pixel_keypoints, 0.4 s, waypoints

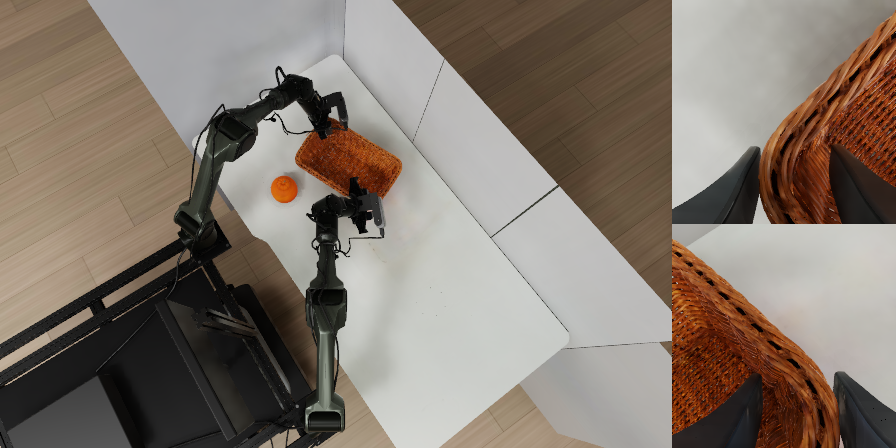R 109 -59 1374, 60 -8 79, 17 99 -3, 41. L -27 -311 1448, 33 29 90, 17 92 -36, 39. Camera 1376, 0 -28 -96

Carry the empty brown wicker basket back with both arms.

R514473501535460501538482502 L477325500493363502491344498
